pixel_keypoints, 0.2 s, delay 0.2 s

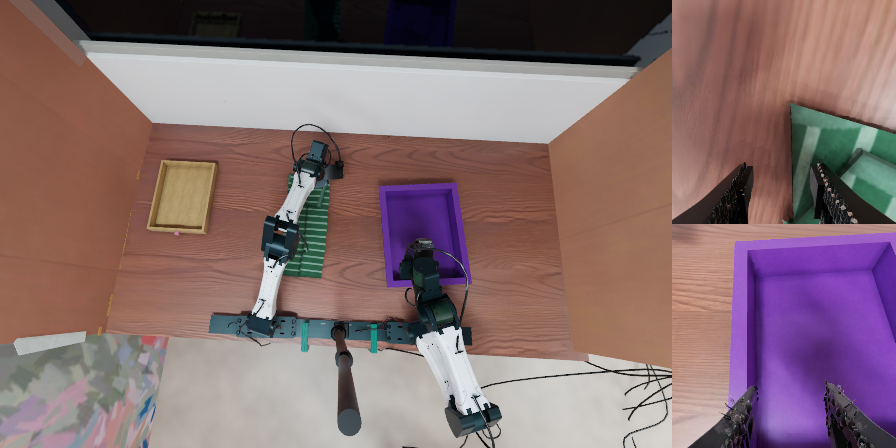R 240 86 976, 2 -56 83, 100 2 -1, 37. L -59 -190 1223, 11 -10 99, 13 99 8, 31. Camera 1164, 0 -26 -97

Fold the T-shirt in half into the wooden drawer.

R585582500567541500588542500 L480427517487438515485423517
